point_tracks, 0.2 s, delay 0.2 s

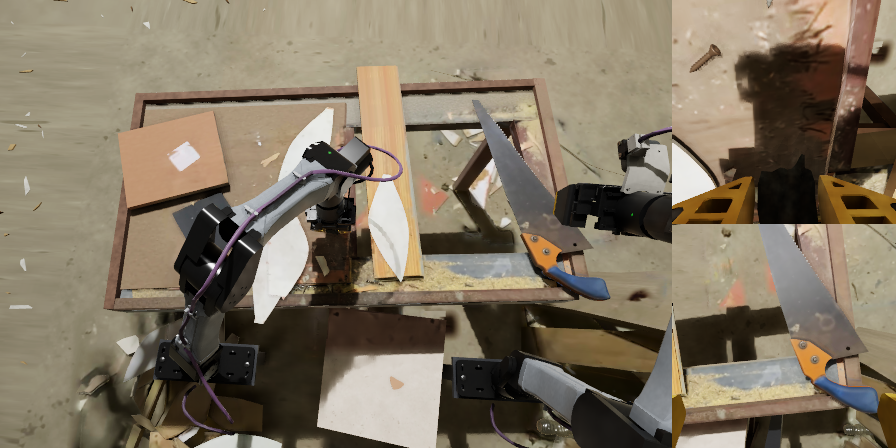R 408 -30 633, 3 -17 99, 100 8 -1, 93. L -7 7 890, 5 44 90, 100 4 -7, 28. Camera 898, 0 -30 -95
0: (655.3, 216.3, 0.515)
1: (561.3, 201.8, 0.634)
2: (634.1, 207.4, 0.632)
10: (329.4, 200.3, 0.782)
11: (343.6, 227.8, 0.888)
12: (321.7, 226.9, 0.891)

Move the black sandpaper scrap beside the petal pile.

0: (655.4, 216.2, 0.515)
1: (561.3, 201.7, 0.633)
2: (634.2, 207.3, 0.632)
10: (321.5, 188.3, 0.790)
11: (339.4, 223.9, 0.884)
12: (320.1, 229.1, 0.881)
